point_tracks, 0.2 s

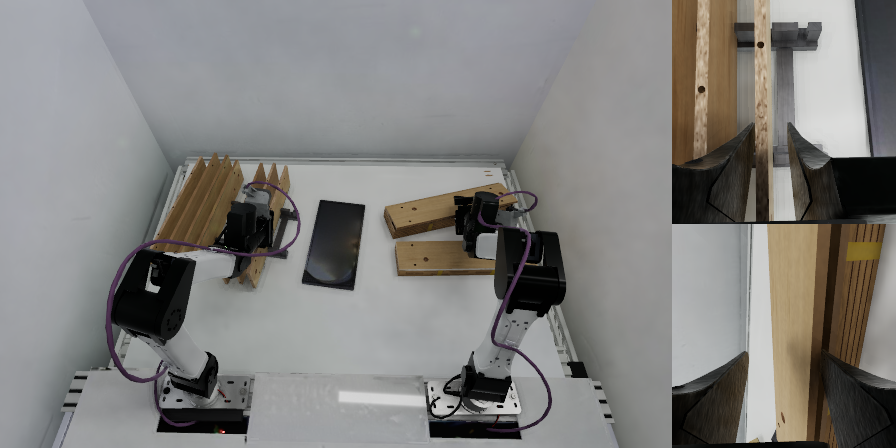R 359 -49 1104, 23 -42 88, 15 91 39, 56. L -194 14 1067, 17 -41 90, 98 15 -12, 25. Camera 972, -1 -57 -82
0: (462.0, 224.4, 0.999)
1: (459.4, 194.8, 1.089)
2: (459.9, 219.0, 1.119)
10: (250.9, 248.8, 0.959)
11: (274.5, 230.1, 1.064)
12: (259.2, 227.7, 1.069)

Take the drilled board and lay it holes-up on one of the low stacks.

0: (466.8, 230.7, 0.982)
1: (462.0, 194.7, 1.068)
2: (464.8, 230.6, 1.109)
10: (250.8, 248.8, 0.959)
11: (270.0, 229.4, 1.066)
12: (263.2, 228.3, 1.068)
